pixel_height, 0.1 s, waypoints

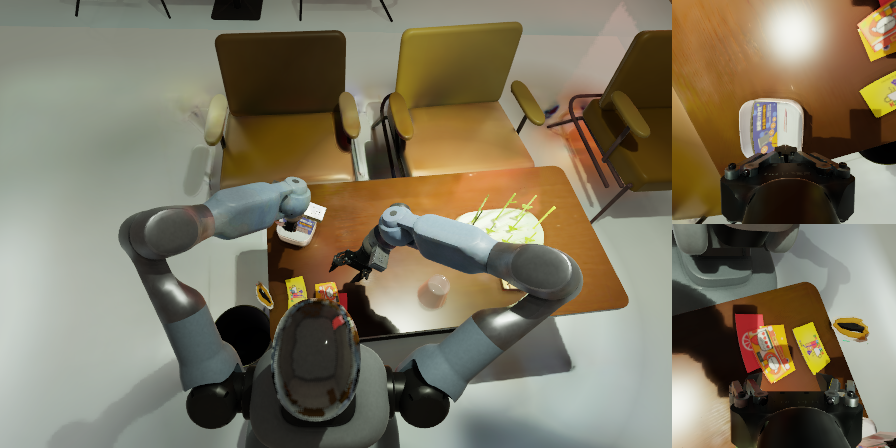R 39 1095 442, -46 88 -9, -87 -42 28, 74. L -114 1100 622, -7 96 27, -31 24 -92, 1. Camera 1231, 2 87 50, 100 -2 0

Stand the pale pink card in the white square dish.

R341276136500500500501 L294228099499500500499
